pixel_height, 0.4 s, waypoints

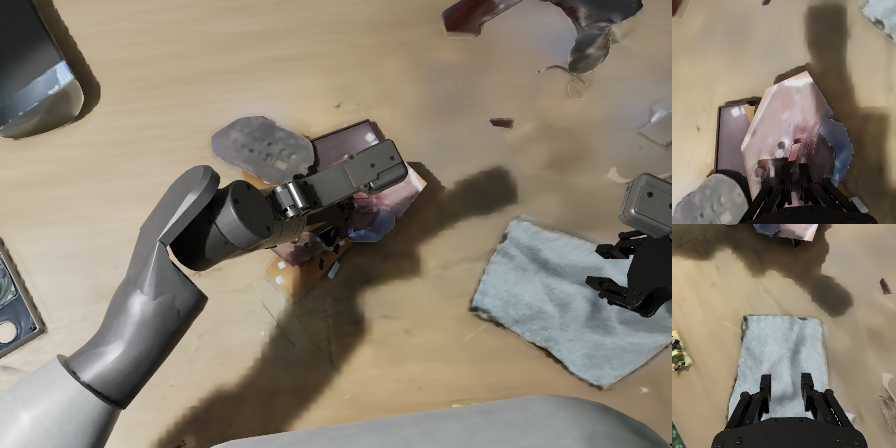R 276 783 175, -52 82 22, 40 0 92, 29. L 9 866 272, 44 83 35, 42 15 -89, 9. Camera 920, 0 96 27, 100 0 0

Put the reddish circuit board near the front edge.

R604268137500500500501 L347195088501500499491
